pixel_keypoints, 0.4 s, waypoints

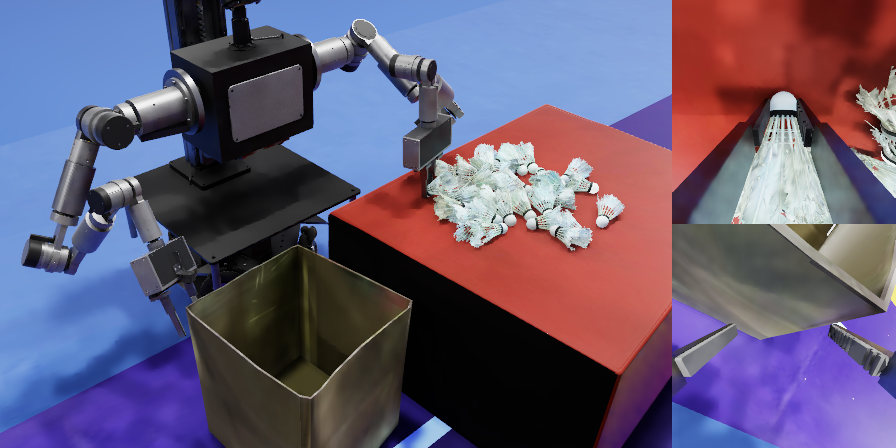R -308 209 1439, 39 91 13, -24 23 -94, 92. L 227 -83 1671, 6 85 53, 59 -46 67, 24. Camera 1318, 0 -83 -56

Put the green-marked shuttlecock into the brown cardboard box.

R333570498 L592342476596407475588416477
